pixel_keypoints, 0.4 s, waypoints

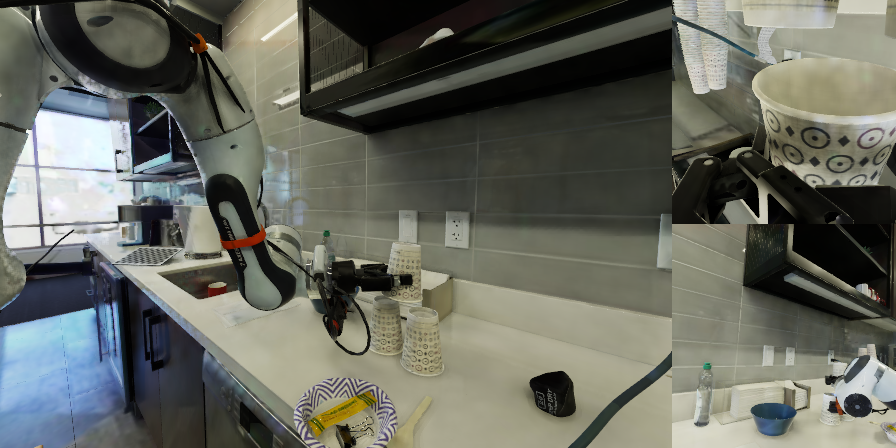R 156 111 592, 99 -7 -9, 9 -5 99, 75. Camera 346, 0 -100 -8

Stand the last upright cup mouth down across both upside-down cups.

R519583517578586522569569519
